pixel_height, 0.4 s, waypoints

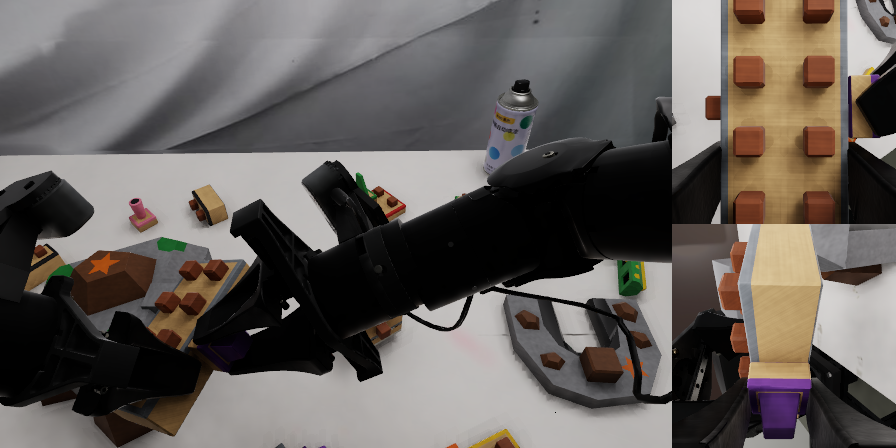R -87 267 174, -90 42 -13, 43 90 -8, 31. L -146 281 163, 53 81 26, 82 -41 -40, 63. Camera 471, -3 68 73, 100 5 0

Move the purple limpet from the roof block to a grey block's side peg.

R245344209499499500489 L138365181499498500489
